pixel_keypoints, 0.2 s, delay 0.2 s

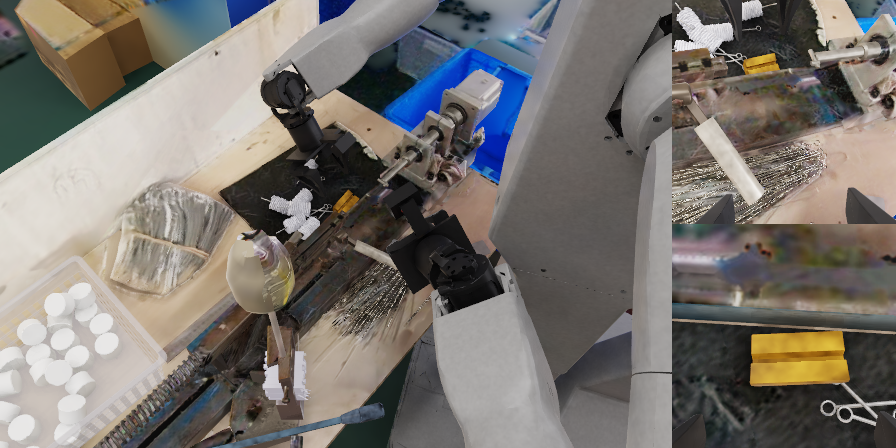R -6 -88 1120, 45 75 48, -62 65 -44, 75. L 113 17 821, -20 -28 94, 84 -54 2, 50. Camera 893, 0 -57 -82

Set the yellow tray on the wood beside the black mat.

R480396517522444517493490514 L606558500596497500555537500
